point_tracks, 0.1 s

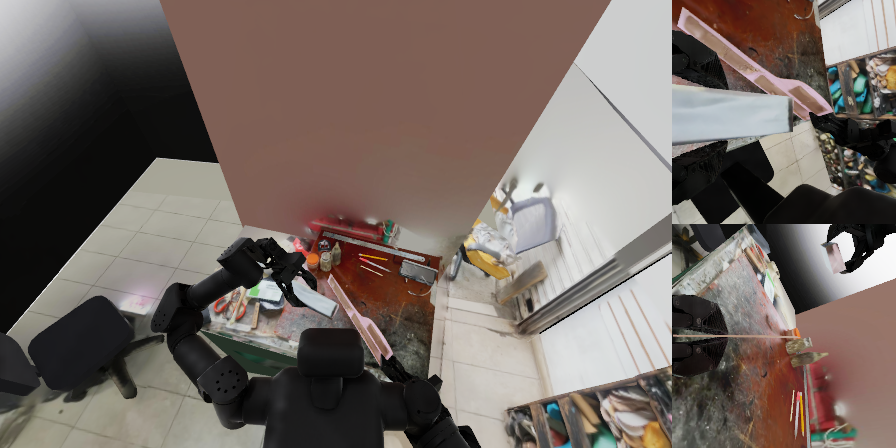R 168 475 1013, -55 -47 69, 82 -15 55, 2. L -87 259 975, 54 74 39, -49 66 -57, 58. Camera 1156, 2 -64 -77
0: (407.3, 385.8, 0.931)
1: (380.8, 358.1, 1.007)
2: (385.2, 355.6, 1.019)
10: (289.7, 275.8, 0.928)
11: (304.5, 308.6, 0.953)
12: (316.8, 290.4, 0.997)

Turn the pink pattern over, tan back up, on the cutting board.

0: (409.2, 382.7, 0.933)
1: (382.8, 355.5, 1.012)
2: (387.0, 352.7, 1.021)
10: (289.8, 275.8, 0.927)
11: (307.9, 303.7, 0.964)
12: (313.7, 295.0, 0.985)
